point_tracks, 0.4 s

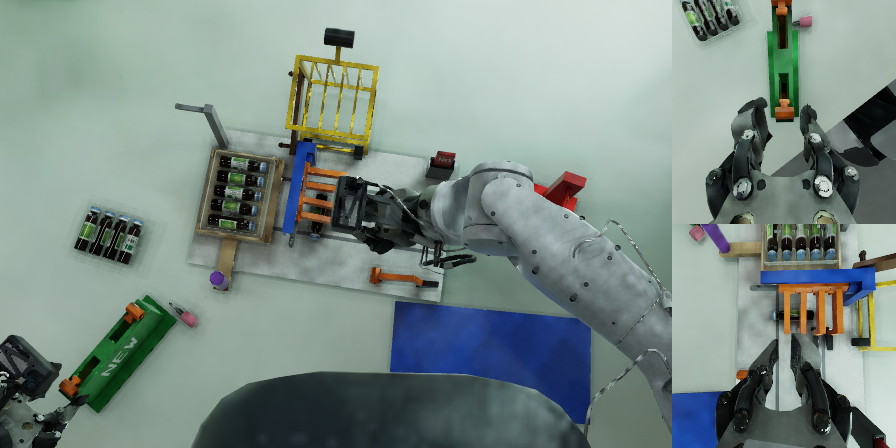R 22 -3 993, -71 6 70, 16 -96 24, 15. L -354 217 902, 38 -27 88, 78 60 -15, 38. Camera 1028, 0 -24 -97
0: (417.4, 216.4, 0.908)
1: (349.4, 233.6, 0.988)
2: (353.0, 210.5, 0.997)
10: (-10.9, 440.8, 0.796)
11: (81.2, 404.4, 0.898)
12: (49.1, 376.0, 0.907)

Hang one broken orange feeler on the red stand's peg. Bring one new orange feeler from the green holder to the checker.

0: (404.3, 216.7, 0.923)
1: (338.2, 233.6, 1.003)
2: (341.9, 210.7, 1.011)
10: (-11.0, 440.7, 0.796)
11: (81.2, 404.6, 0.898)
12: (49.1, 375.9, 0.907)
